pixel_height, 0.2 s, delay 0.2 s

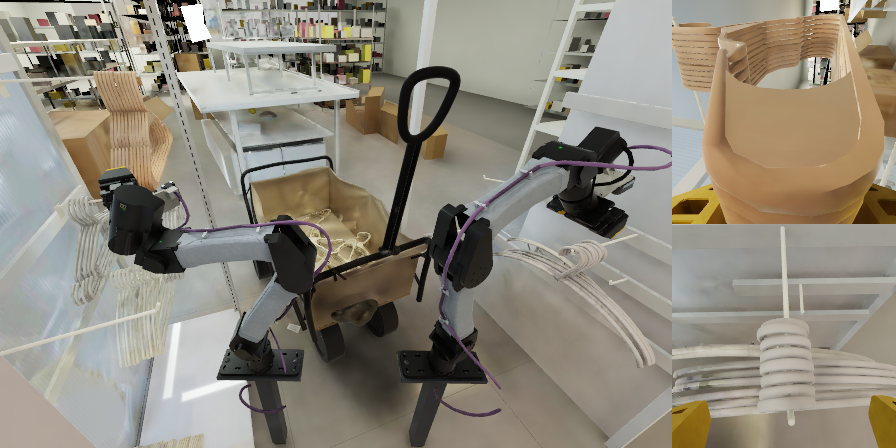R 568 359 558, 69 68 24, 33 -1 -94, 75. L -461 274 587, -42 -24 87, -7 97 23, 48. Camera 1053, 0 55 84, 100 1 0

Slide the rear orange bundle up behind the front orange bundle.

R588220694500500500501 L130183780500497504482
